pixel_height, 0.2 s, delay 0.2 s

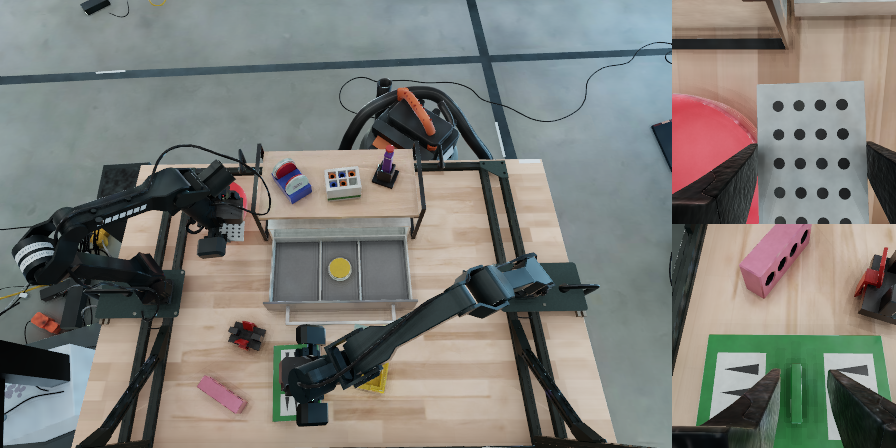R -112 902 72, -62 78 -4, -5 1 100, 25. L -297 909 421, 18 98 5, 4 5 -100, 56. Camera 1029, -2 90 43, 100 3 0

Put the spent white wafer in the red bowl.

R294377127500500500501 L221212117501497502459
